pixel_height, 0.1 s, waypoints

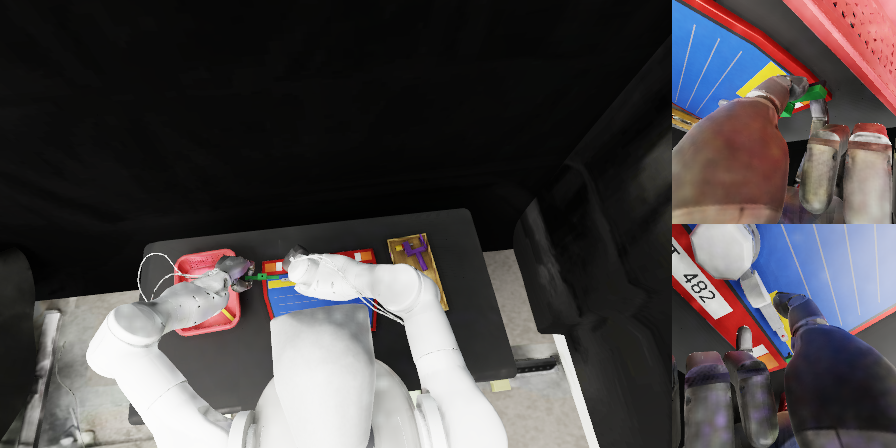R -121 1224 398, 23 97 2, 41 -8 -91, 37, tips -52 -71 198, -48 -117 197, -26 -77 96, -8 -80 90, 10 -87 79. L -291 1229 387, 17 98 1, -9 0 100, 9, tips -43 86 189, -42 102 189, -25 79 99, -6 81 93, 14 87 83. Camera 1295, -1 90 43, 100 1 0

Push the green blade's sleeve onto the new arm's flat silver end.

R303275062500500500502t500500500i500500500 L251278066499501499491i500500500
